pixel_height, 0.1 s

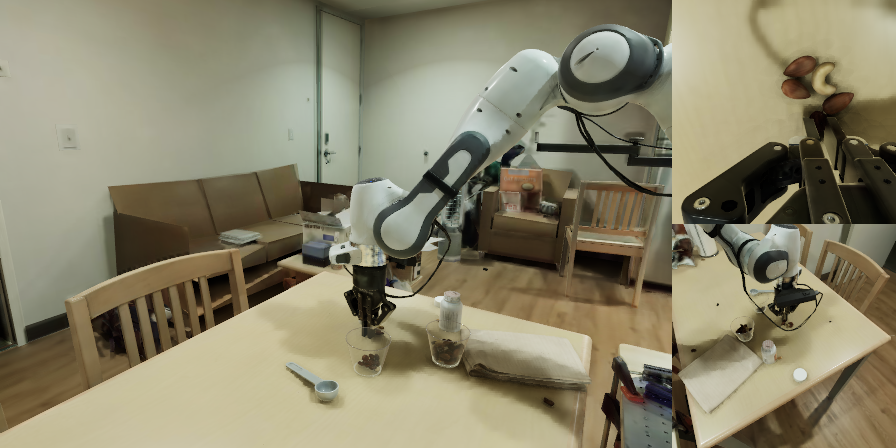R 76 458 837, 1 100 0, 73 0 -68, 12. Camera 471, 0 24 97, 100 0 0

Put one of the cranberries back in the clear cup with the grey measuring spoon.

R370310066499499501499
